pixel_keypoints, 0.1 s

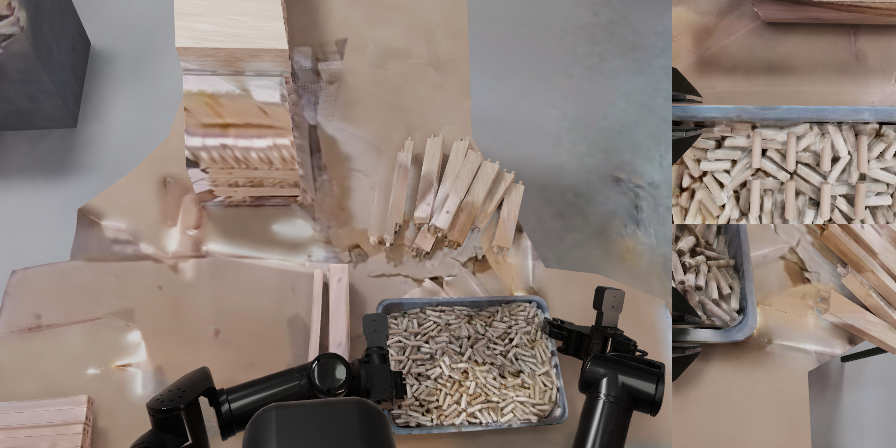R 469 220 1341, -26 -18 95, 95 12 28, 15. L 103 353 1269, 15 42 90, 99 -11 -11, 18. Camera 1320, 1 -49 -87

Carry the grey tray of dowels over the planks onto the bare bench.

R748680502709650503717651500 L545740500555755501545756499
